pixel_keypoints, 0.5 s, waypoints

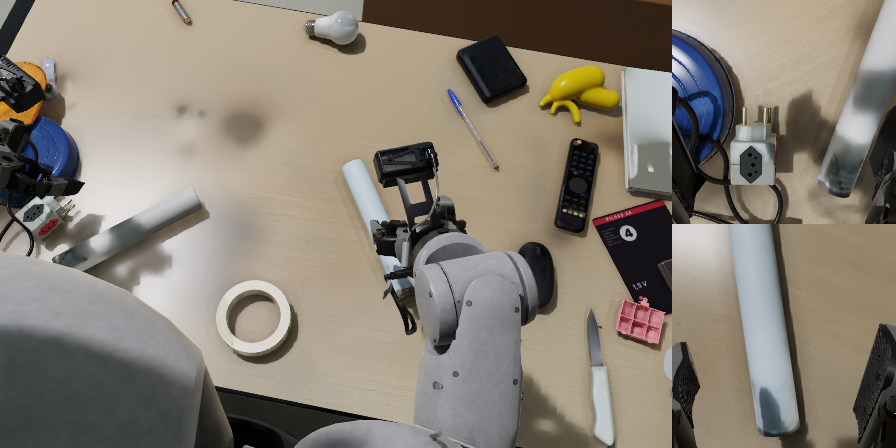R 93 -6 801, -16 -31 94, 97 -20 10, 86. L -376 -78 794, 34 -8 94, 79 57 -24, 93. Camera 846, 3 -40 -92

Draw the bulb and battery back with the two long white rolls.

R603591524542564523599537524 L142478525241512519205444516
